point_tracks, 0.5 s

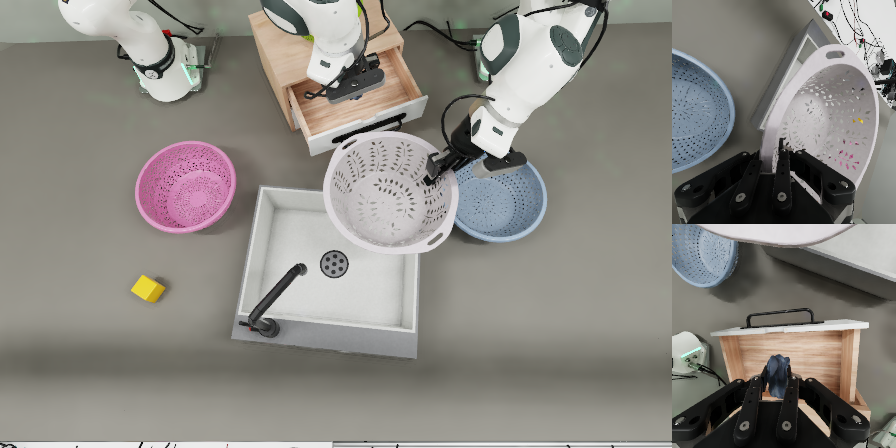R 43 -326 947, 18 12 98, -93 33 14, 32. L 210 -99 871, -39 49 78, -82 20 -54, 15. Camera 1026, -4 -34 -94
0: (346.1, 60.9, 0.830)
1: (364.6, 83.0, 0.943)
2: (343.9, 91.4, 0.950)
10: (467.4, 143.2, 0.777)
11: (426.1, 179.8, 0.861)
12: (437.1, 177.5, 0.880)

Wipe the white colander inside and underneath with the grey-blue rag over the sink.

0: (357.2, 56.7, 0.889)
1: (360.2, 90.3, 1.003)
2: (352.8, 93.0, 1.001)
10: (466.3, 144.9, 0.778)
11: (427.6, 180.6, 0.866)
12: (433.9, 179.3, 0.877)
